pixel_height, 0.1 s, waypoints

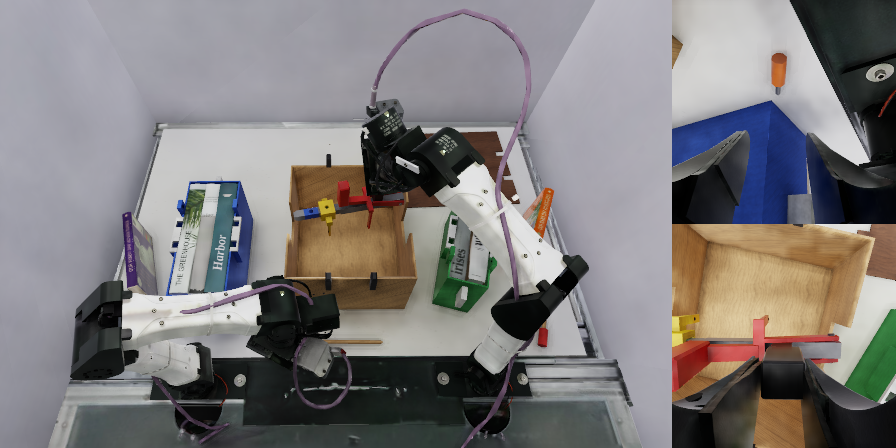R 89 640 479, -15 75 65, 98 1 21, 26. L -140 841 237, -10 99 8, -44 3 -90, 45. Camera 944, 0 86 51, 100 0 0

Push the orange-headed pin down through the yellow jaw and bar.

R381181303499501500474 L265335088501502506499
